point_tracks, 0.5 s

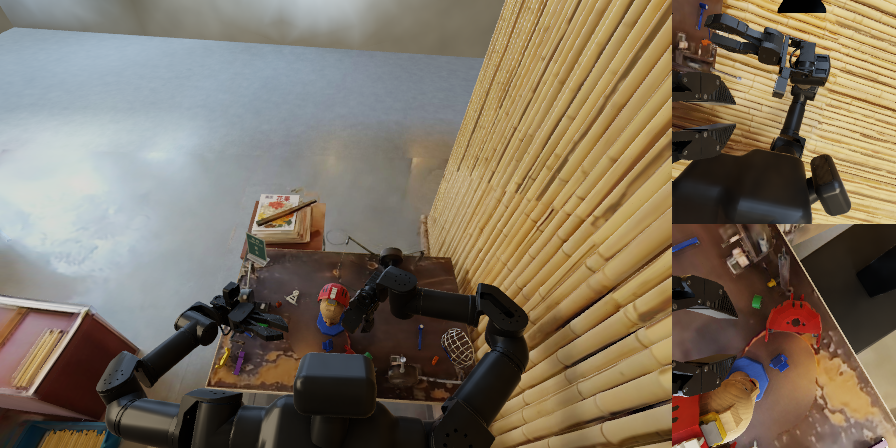R 74 352 1128, -11 67 74, -80 -50 34, 49. L -164 325 971, 92 19 -35, -40 47 -79, 25. Camera 1261, 2 -66 -75
0: (362.8, 308.0, 1.040)
1: (365.0, 330.3, 1.116)
2: (349.0, 318.4, 1.139)
10: (249.2, 319.8, 1.013)
11: (277.9, 336.9, 0.954)
12: (285.7, 326.0, 0.989)

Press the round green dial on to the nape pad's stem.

0: (373.4, 321.8, 1.072)
1: (372.5, 346.2, 1.138)
2: (358.1, 332.4, 1.167)
10: (249.2, 319.8, 1.013)
11: (277.8, 337.0, 0.953)
12: (285.8, 325.9, 0.989)
